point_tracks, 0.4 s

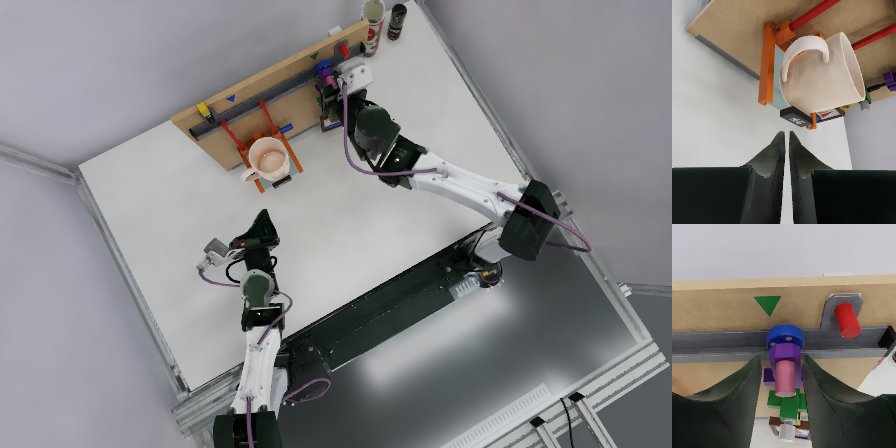R -17 -302 704, -46 -88 10, 89 -45 7, 33. L -177 -23 805, -29 -93 23, 53 -36 -77, 3. Camera 958, 1 -12 -99
0: (354.7, 128.0, 0.692)
1: (316.5, 84.0, 0.702)
2: (339.4, 73.1, 0.706)
10: (273.9, 262.8, 0.777)
11: (263.1, 212.7, 0.796)
12: (259.7, 216.3, 0.814)

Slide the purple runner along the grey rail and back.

0: (351.6, 129.5, 0.696)
1: (312.7, 87.0, 0.708)
2: (335.0, 75.7, 0.711)
10: (273.8, 262.8, 0.777)
11: (263.0, 212.6, 0.796)
12: (259.7, 216.2, 0.813)
